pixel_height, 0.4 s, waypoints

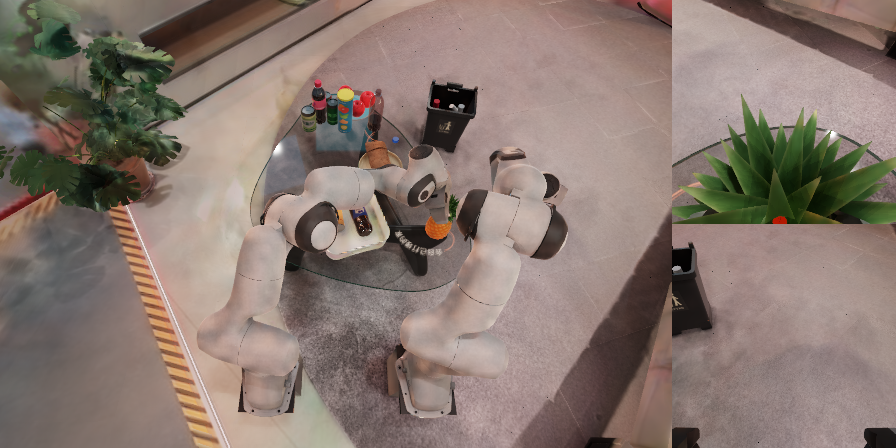R 687 1044 735, 34 78 53, 86 -3 -51, 77. L 381 1039 656, 49 87 -11, -21 -1 -98, 44. Camera 1251, 0 87 49, 100 0 0

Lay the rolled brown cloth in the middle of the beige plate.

R535188212502504501501 L448208193501499500493
